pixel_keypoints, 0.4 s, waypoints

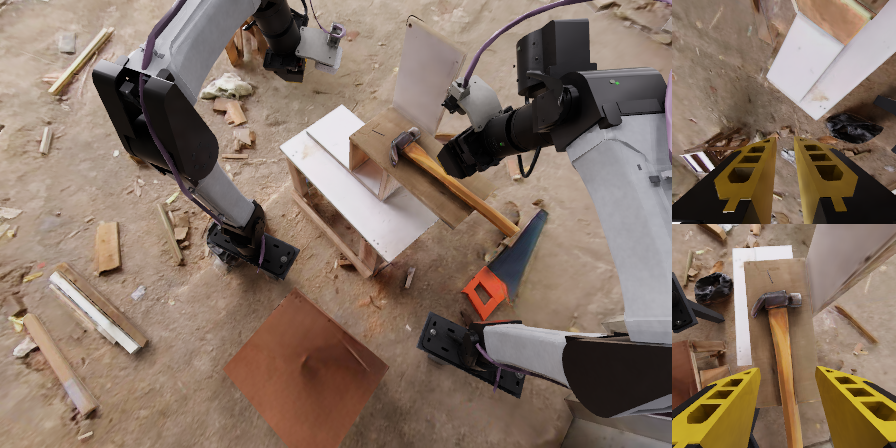R 212 -127 532, -24 -4 97, 79 -59 17, 55. L -74 -313 630, 17 9 98, -19 98 -6, 18. Camera 692, -3 -39 -92

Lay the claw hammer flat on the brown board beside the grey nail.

R691384466612422468647388476 L443208500462286500466255500
